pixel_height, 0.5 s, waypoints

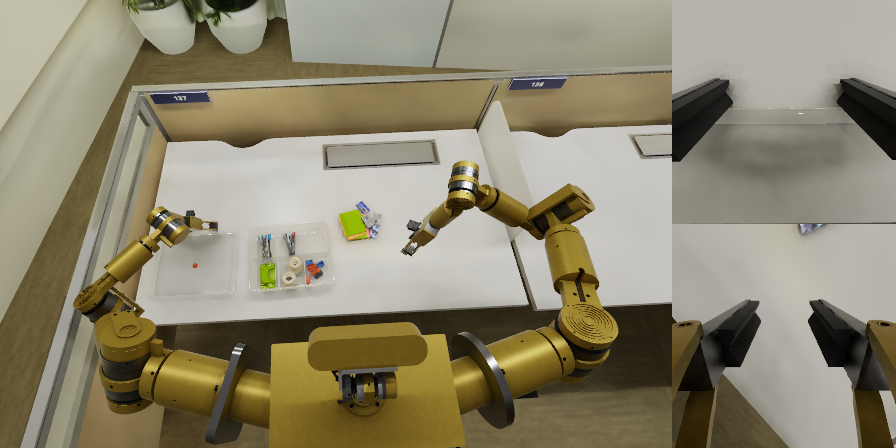R 235 1106 503, -15 98 14, 53 -4 85, 43. L -520 1264 644, -1 93 37, 100 -1 5, 87. Camera 1266, 0 89 47, 100 1 0

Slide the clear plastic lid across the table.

R409245161500500500502 L204235002495500500499
